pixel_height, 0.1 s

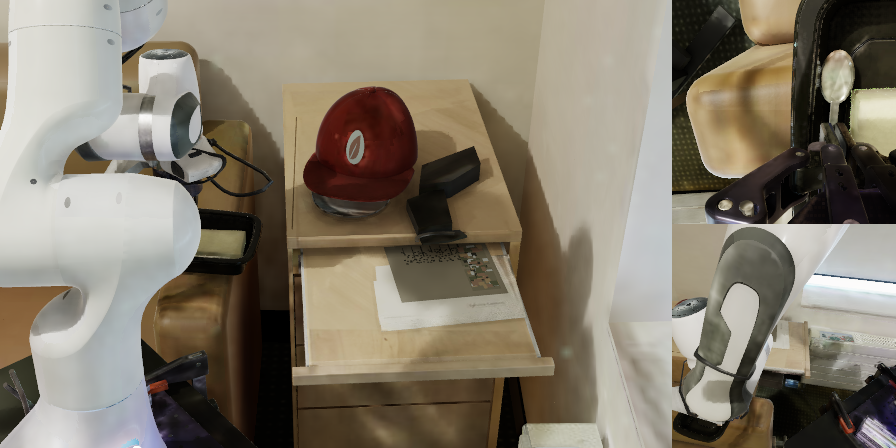R -245 993 1406, 1 100 -3, 12 3 99, 5. Camera 994, 0 56 83, 100 0 0

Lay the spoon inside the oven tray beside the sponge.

R185249000503501501495
